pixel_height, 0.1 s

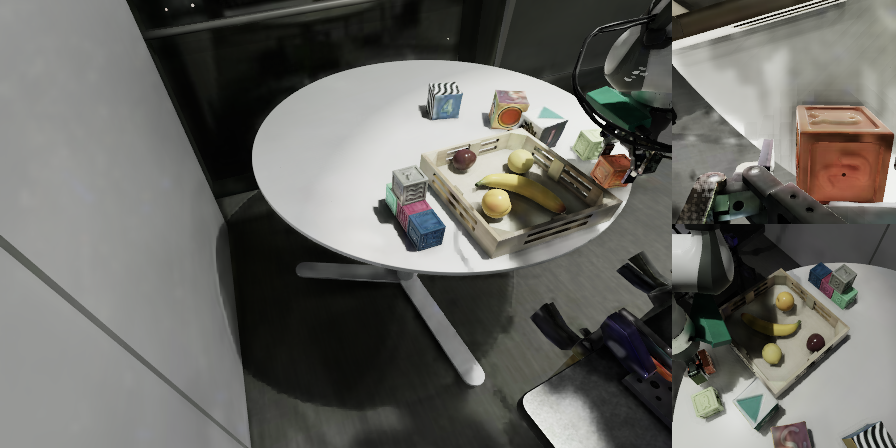R 585 516 621, 0 100 0, -4 0 100, 85. Camera 547, -5 72 69, 100 7 0

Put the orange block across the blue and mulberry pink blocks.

R614170031500501500459
